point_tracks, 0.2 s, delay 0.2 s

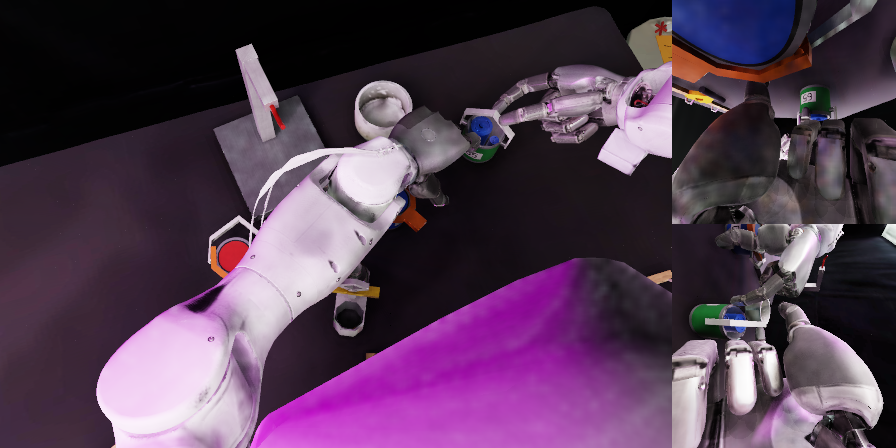R 239 -152 763, -91 34 25, -9 43 -90, 42, tips -45 -71 196, -42 -126 200, -24 -81 96, -2 -80 90, 17 -88 80. L 174 -77 825, 34 21 92, 45 -89 4, 76, tips -51 57 188, -53 150 194, -24 86 93, -4 87 86, 15 92 76. Camera 795, 0 -33 -94
0: (592.7, 81.6, 0.733)
1: (501.3, 111.0, 0.791)
2: (509.8, 122.1, 0.735)
3: (-0.045, -0.071, 0.196)
4: (-0.042, -0.126, 0.200)
5: (-0.024, -0.081, 0.096)
6: (-0.002, -0.080, 0.090)
7: (0.017, -0.088, 0.080)
10: (436.7, 146.7, 0.715)
11: (464.0, 145.4, 0.827)
12: (436.2, 201.6, 0.823)
13: (-0.051, 0.057, 0.188)
14: (-0.053, 0.150, 0.194)
15: (-0.024, 0.086, 0.093)
16: (-0.004, 0.087, 0.086)
17: (0.015, 0.092, 0.076)

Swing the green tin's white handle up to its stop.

0: (595.2, 76.8, 0.736)
1: (503.7, 106.2, 0.795)
2: (512.9, 117.3, 0.737)
4: (-0.041, -0.126, 0.200)
10: (434.3, 149.8, 0.713)
11: (462.4, 147.3, 0.825)
12: (433.9, 205.1, 0.822)
13: (-0.051, 0.058, 0.188)
14: (-0.053, 0.149, 0.194)
